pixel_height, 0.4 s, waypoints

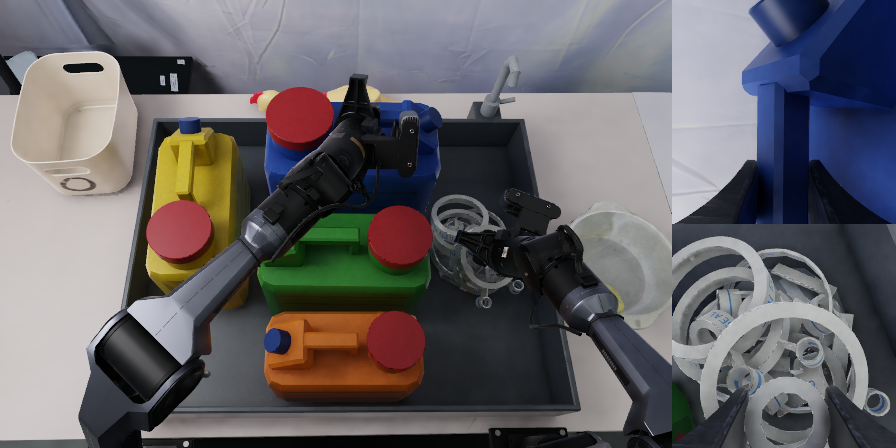R 271 785 316, 4 92 39, 94 11 -34, 39. L 59 627 465, 32 52 79, 0 84 -55, 25. Camera 920, 1 91 42, 100 -1 0

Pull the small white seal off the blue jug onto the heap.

R496258125501499499461 L371119293500499501475
